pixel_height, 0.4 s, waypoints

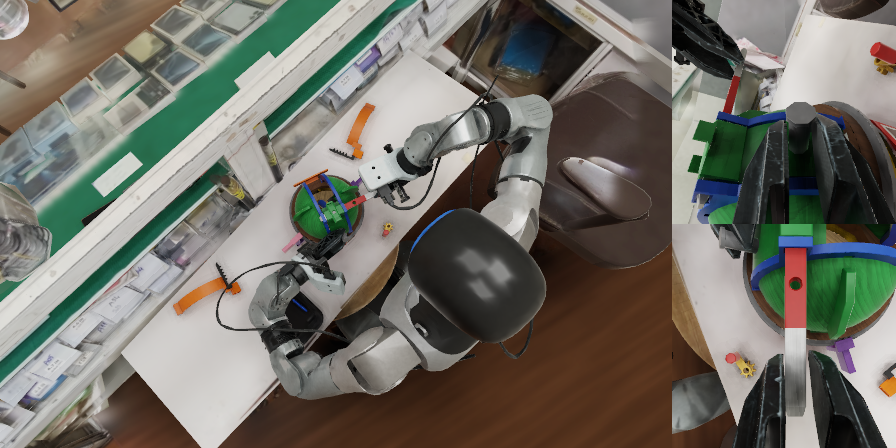R 75 760 253, -46 86 -22, -46 -2 89, 12. L 11 804 175, 74 13 66, 17 91 -38, 11. Camera 919, 0 97 24, 100 0 0

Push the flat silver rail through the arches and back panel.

R367196158500500500497 L342235114500500500489
